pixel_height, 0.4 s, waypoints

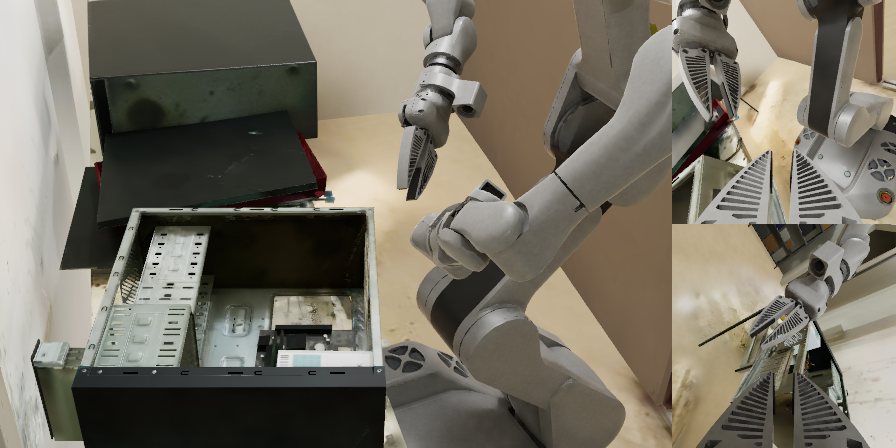R 120 786 1265, -27 41 -87, -50 -83 -24, 24. L 154 846 1170, -6 65 76, 78 50 -36, 25. Base. Camera 978, 0 56 83, 100 0 0

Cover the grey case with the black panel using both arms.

R405196172494514517503 L418244122513494511501 B500500500
